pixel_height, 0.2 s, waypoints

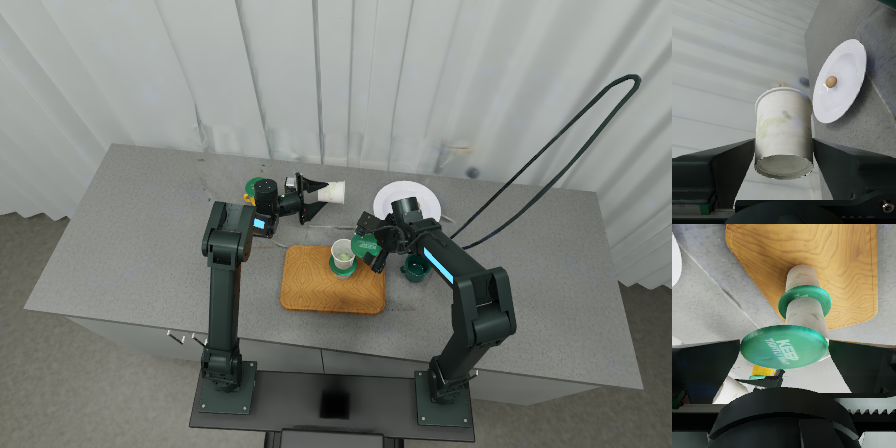R 97 962 487, -48 84 27, -47 2 -88, 83. L -32 969 664, 90 16 41, -1 94 -34, 58. Camera 1169, 0 87 50, 100 0 0

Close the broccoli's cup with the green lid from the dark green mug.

R360245214499495501494 L325194199500500500498
